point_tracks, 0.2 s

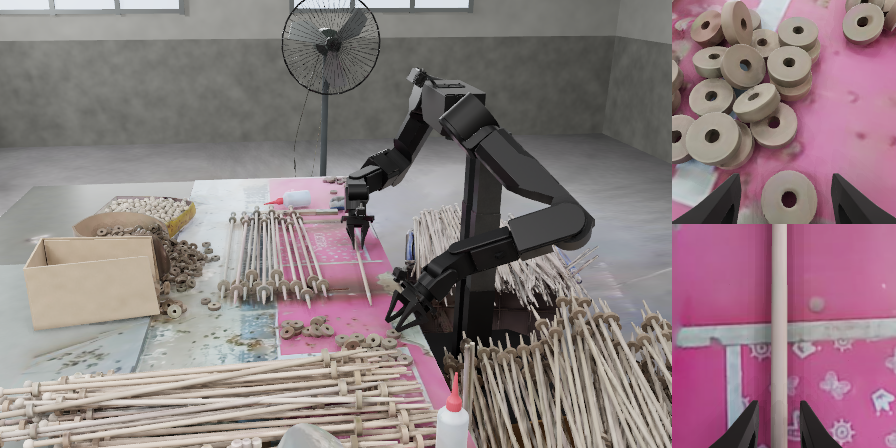R 69 68 2083, 2 99 -17, -100 1 -7, 22. L 141 237 1605, -70 71 -7, -40 -30 87, 49. Camera 811, 0 -94 -34
0: (357.1, 207.9, 2.103)
1: (364.8, 245.6, 2.085)
2: (351.3, 245.7, 2.082)
10: (429.1, 286.8, 1.613)
11: (388.1, 316.6, 1.635)
12: (401.7, 329.0, 1.575)

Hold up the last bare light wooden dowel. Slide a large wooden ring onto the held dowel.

0: (356.8, 209.2, 2.107)
1: (364.8, 246.8, 2.089)
2: (351.0, 247.0, 2.086)
10: (429.1, 290.0, 1.614)
11: (388.2, 319.7, 1.636)
12: (401.7, 332.4, 1.577)
